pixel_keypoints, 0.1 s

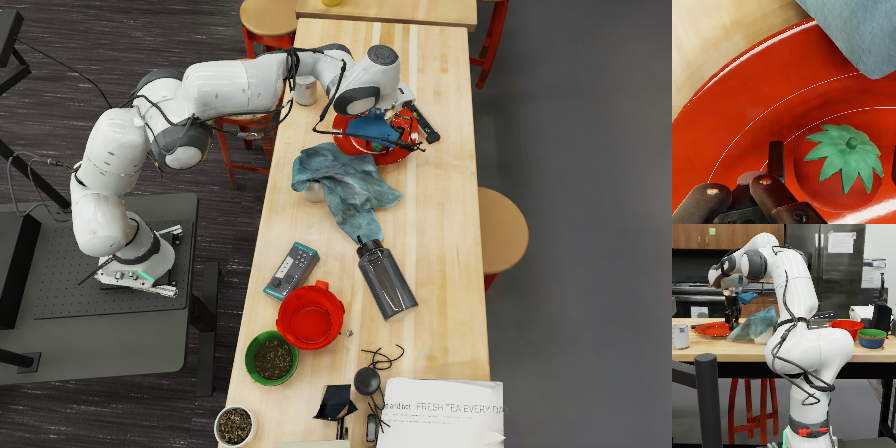R 123 -230 1256, 6 43 90, -93 -31 21, 59. Camera 1040, 0 -45 -89

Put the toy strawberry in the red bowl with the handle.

R544342500549385503536379496
